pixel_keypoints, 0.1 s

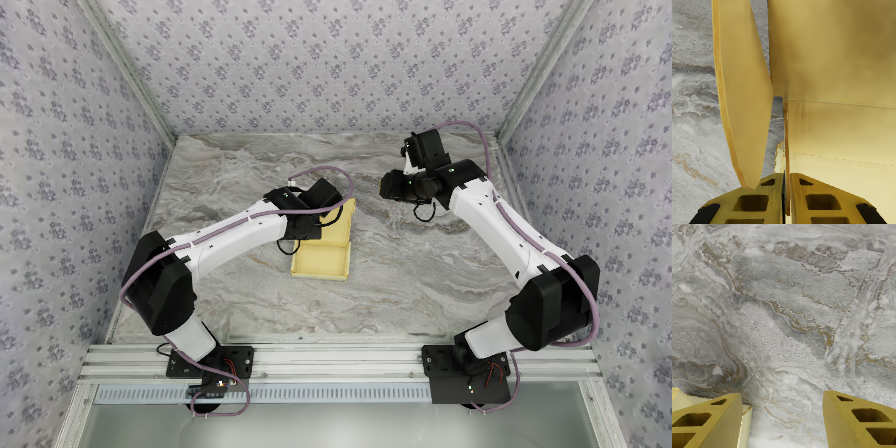R 146 -82 806, -26 -2 96, 96 11 26, 39. L -95 9 841, -13 6 99, 99 1 13, 1. Camera 855, -1 -50 -86

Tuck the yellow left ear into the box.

R589437494545460478569465490 L468516493471496489466497492
